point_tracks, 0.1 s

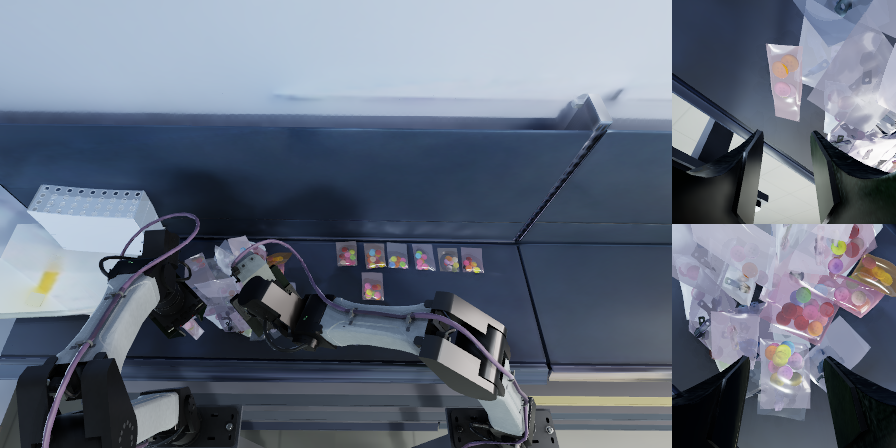R -154 171 877, -53 -15 84, 72 -60 35, 60. L -311 209 858, -16 42 89, 68 -61 41, 39. Camera 898, 2 -53 -85
0: (288.3, 322.9, 0.776)
1: (249.8, 316.1, 0.863)
2: (278.8, 291.1, 0.890)
10: (177.9, 310.1, 0.750)
11: (200.0, 313.4, 0.870)
12: (176.9, 333.3, 0.846)

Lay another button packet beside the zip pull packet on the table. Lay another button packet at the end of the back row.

0: (290.2, 326.2, 0.795)
1: (251.6, 318.8, 0.881)
2: (279.9, 294.6, 0.909)
10: (180.7, 312.6, 0.765)
11: (201.4, 315.6, 0.884)
12: (179.4, 335.8, 0.860)
